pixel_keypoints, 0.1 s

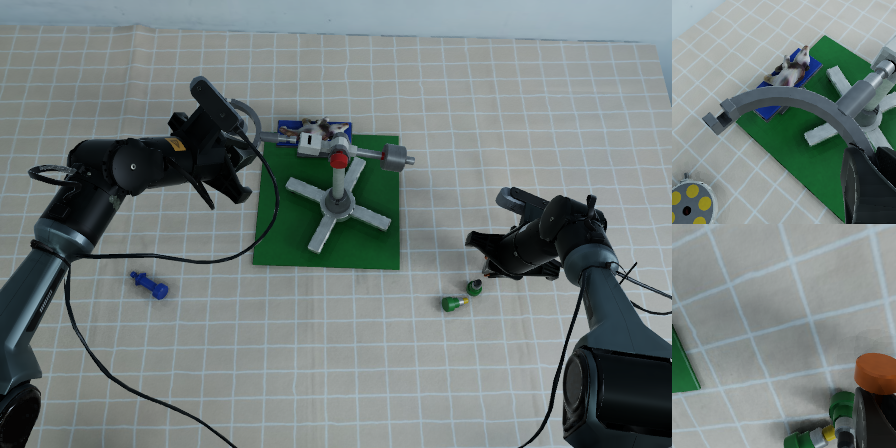R 247 69 933, -22 32 92, 92 37 9, 3. L -124 -96 795, 49 -16 86, 65 72 -24, 10. Camera 927, 0 -40 -92

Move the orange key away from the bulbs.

R693533500648562500659568500 L351406505418404505409389502
